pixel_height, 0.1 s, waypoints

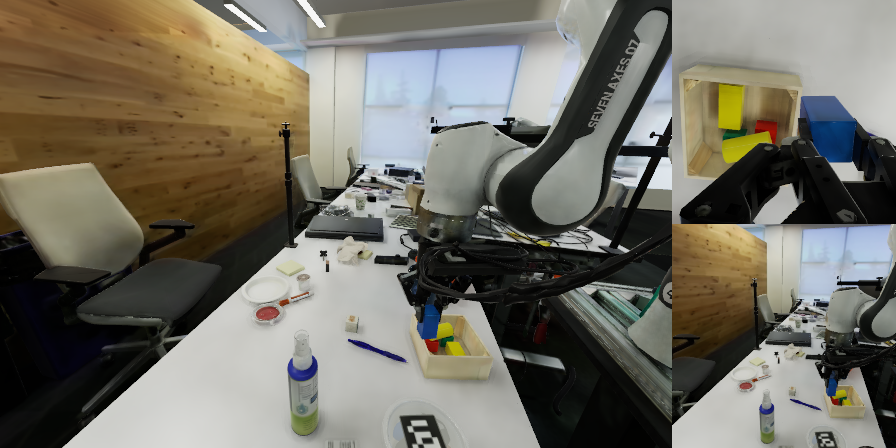R 185 329 410, 0 100 1, -100 0 -9, 31. Camera 486, 0 33 94, 100 -1 0

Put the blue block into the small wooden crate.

R459312147498515501470
